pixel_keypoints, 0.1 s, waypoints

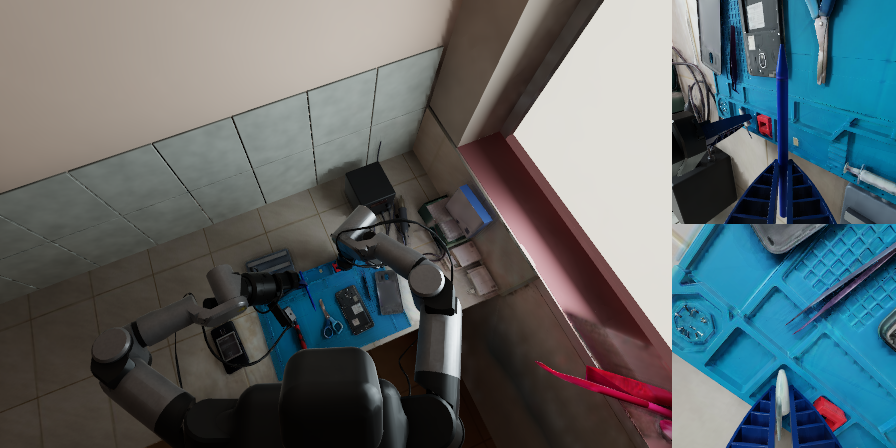R 41 123 1291, 1 39 92, -42 84 -35, 9. L -101 183 1171, 60 7 80, -70 52 48, 6. Camera 1254, -1 -39 -92

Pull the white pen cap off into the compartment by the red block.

R513537501514551500511558503 L438593500465592498469588502
